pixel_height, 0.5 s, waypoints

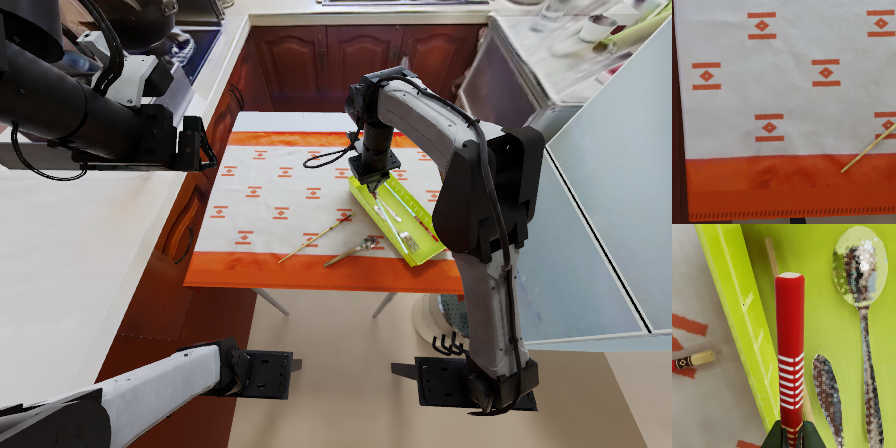R 80 474 375, 2 100 -4, 94 -1 35, 5. L -237 248 252, 2 89 46, 100 -1 -4, 98. Camera 558, -2 87 49, 100 2 0

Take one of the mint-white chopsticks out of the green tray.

R349205101503624497495 L176159310
